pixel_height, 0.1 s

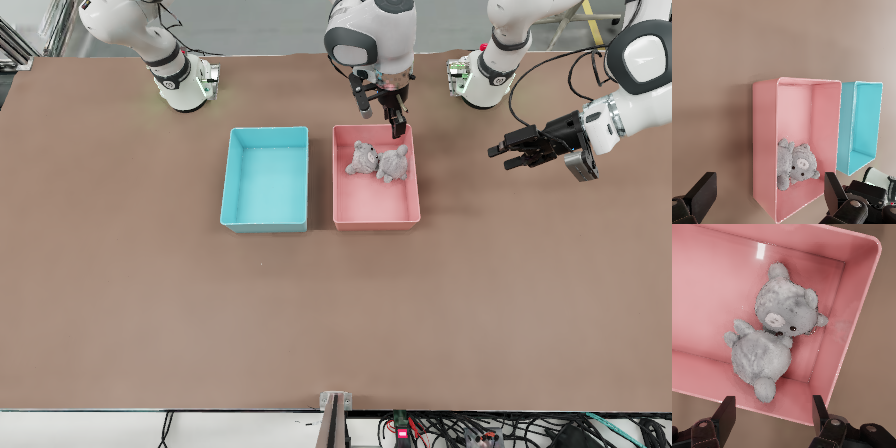R 143 747 554, 15 99 -3, -25 6 97, 64. L 366 668 397, -69 72 1, -72 -69 -2, 86. Camera 936, -2 94 34, 100 2 0

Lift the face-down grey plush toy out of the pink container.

R402132165497507501499 L498163273497500503500
